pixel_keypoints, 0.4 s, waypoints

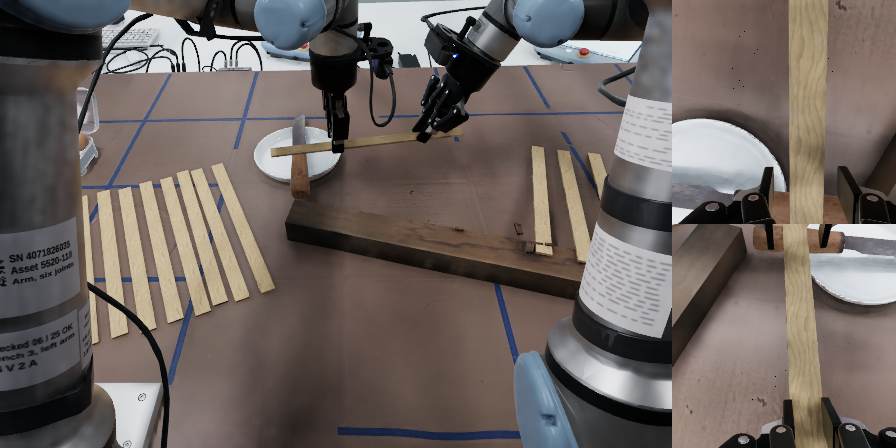R 159 -171 850, -48 67 56, -16 -70 69, 23. L 0 -153 832, 2 70 71, 16 70 -69, 45. Camera 601, -3 -70 -71

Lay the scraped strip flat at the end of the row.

R626281501588368511584358491 L498289506501385522499373489
